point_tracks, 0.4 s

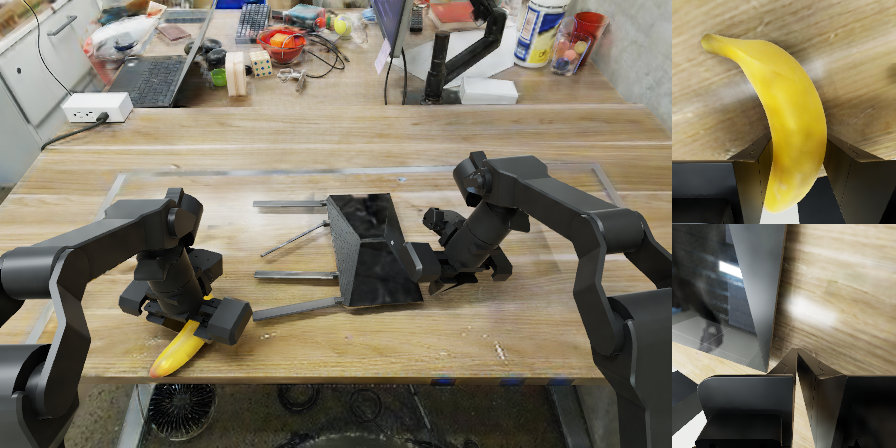R 162 108 730, -35 68 64, 89 4 44, 0. L -215 169 687, 2 70 71, 95 21 -24, 35. Camera 622, -1 -69 -72
0: (475.2, 241.7, 0.653)
1: (429.8, 289.8, 0.725)
2: (439.5, 289.5, 0.734)
10: (175.5, 286.9, 0.601)
11: (212.6, 338.7, 0.680)
12: (181.6, 329.0, 0.693)

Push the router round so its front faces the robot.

0: (469.7, 242.9, 0.651)
1: (424.8, 290.9, 0.724)
2: (434.5, 290.4, 0.733)
10: (166.0, 269.6, 0.569)
11: (203.9, 324.4, 0.651)
12: (175.7, 313.3, 0.664)
